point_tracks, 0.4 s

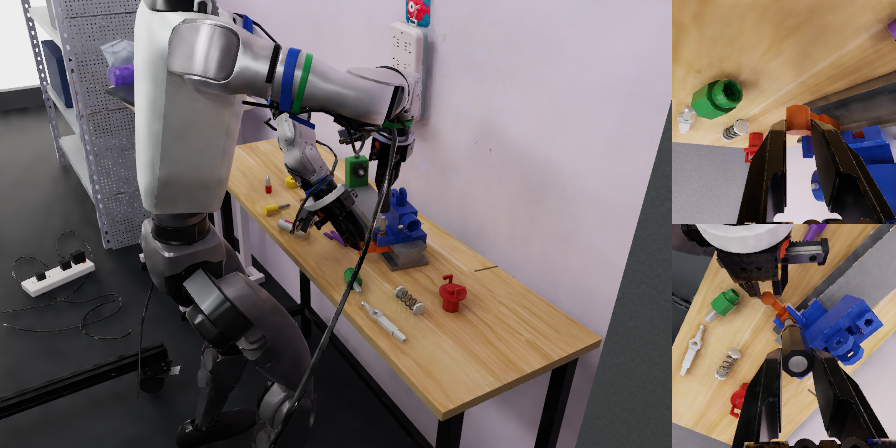R 83 -62 1018, -11 84 53, 43 -44 79, 20. L 40 32 1059, 55 81 18, 39 -45 80, 17. Camera 585, 0 -88 -48
0: (397.0, 120.8, 0.954)
1: (381.0, 191.8, 1.002)
2: (389.6, 182.5, 1.034)
10: (320.8, 186.0, 1.037)
11: (362.6, 237.6, 1.074)
12: (355.0, 247.4, 1.044)

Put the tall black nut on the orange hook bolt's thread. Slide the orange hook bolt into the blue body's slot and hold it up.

0: (396.5, 125.2, 0.957)
1: (383.2, 193.5, 1.013)
2: (387.4, 188.8, 1.028)
10: (320.7, 186.0, 1.037)
11: (360.8, 239.8, 1.067)
12: (356.7, 245.1, 1.051)
